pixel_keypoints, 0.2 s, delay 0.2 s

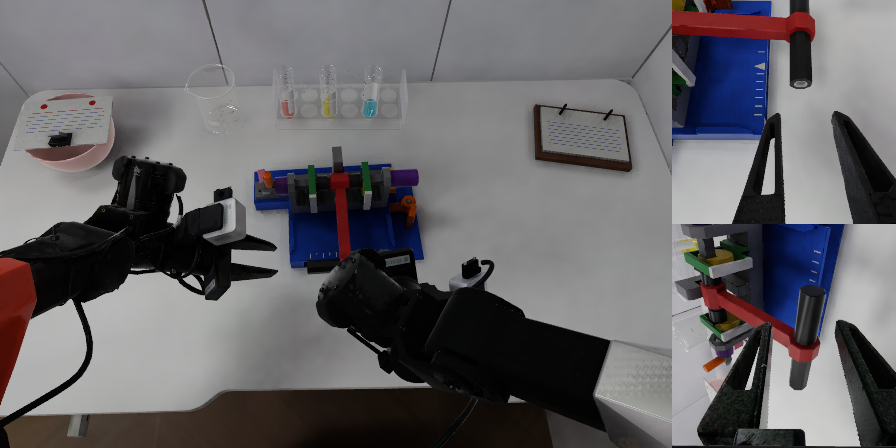R 64 61 605, -5 -28 96, 17 94 28, 36. L -90 48 616, 87 15 47, 9 88 -46, 28. Camera 696, 0 -46 -89

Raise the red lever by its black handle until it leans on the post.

R559638527543540519543603523 L339538500433578502432532498
